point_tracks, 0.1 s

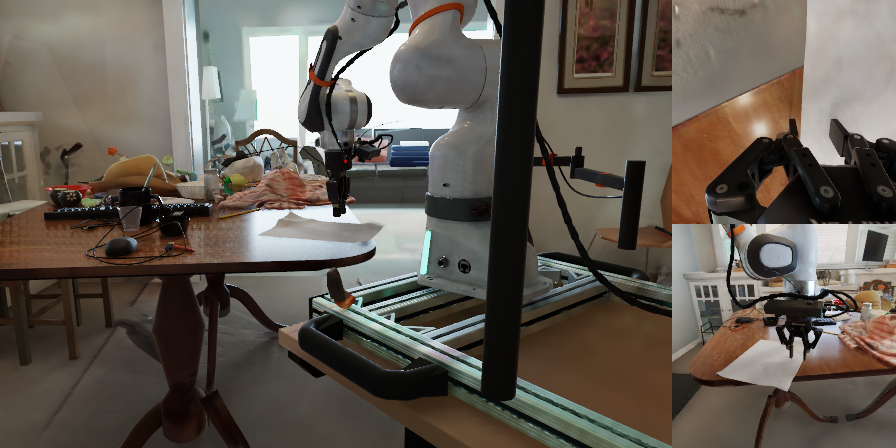R 10 -34 1495, 2 98 20, -32 19 -93, 39. Camera 309, 0 -98 -21
0: (338.7, 167.3, 1.471)
1: (342.9, 209.6, 1.522)
2: (336.1, 213.3, 1.467)

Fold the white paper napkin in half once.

0: (338.0, 166.6, 1.476)
1: (341.4, 208.6, 1.529)
2: (334.7, 212.4, 1.473)
